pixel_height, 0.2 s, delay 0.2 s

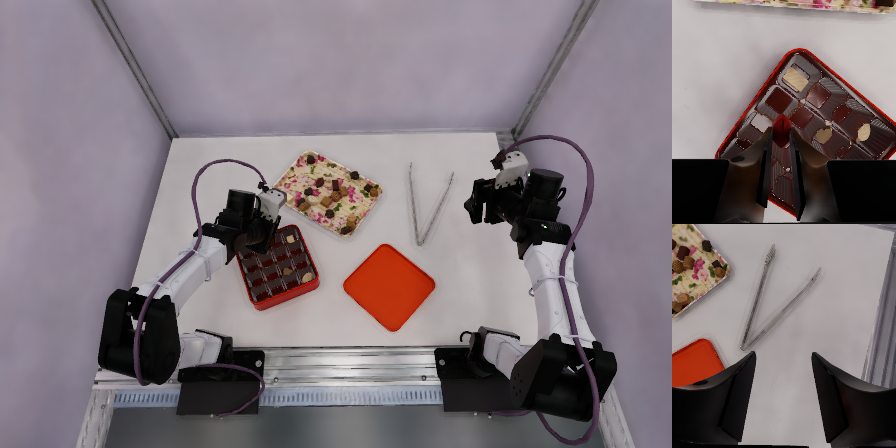R 327 746 491, -23 51 83, 96 0 27, 61. L -190 868 456, 31 78 54, 87 0 -50, 20. Camera 966, -2 87 50, 100 2 0

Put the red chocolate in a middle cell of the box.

R480201219500500500499 L262251097507493500489
